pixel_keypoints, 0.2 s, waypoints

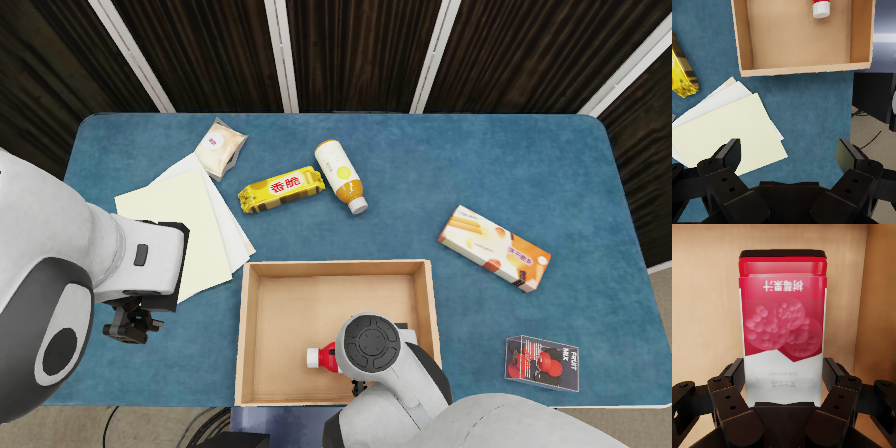R 41 264 782, -1 37 93, 2 93 -37, 68. L -241 91 545, 0 34 94, -4 94 -34, 85. Camera 867, 1 -36 -93

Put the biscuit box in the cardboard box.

R524693497520666496521731499 L282567500319653501334545499
